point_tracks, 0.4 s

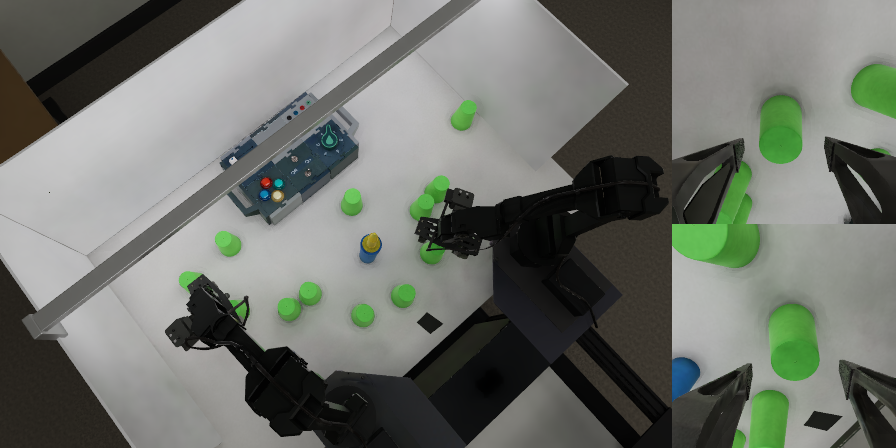R 257 52 1193, 0 25 97, 94 34 -9, 69. L -266 206 1153, -1 24 97, -64 -75 18, 69. Camera 1275, 0 -25 -97
0: (450.4, 233.7, 1.077)
1: (422.5, 238.9, 1.197)
2: (456.5, 251.2, 1.189)
10: (213.3, 306.0, 1.036)
11: (214.3, 295.5, 1.161)
12: (236.5, 324.4, 1.144)

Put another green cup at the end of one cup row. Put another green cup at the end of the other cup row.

0: (445.9, 238.2, 1.120)
1: (419.0, 242.7, 1.240)
2: (452.2, 254.8, 1.232)
10: (223.7, 304.7, 1.084)
11: (223.7, 294.9, 1.209)
12: (245.2, 322.8, 1.192)
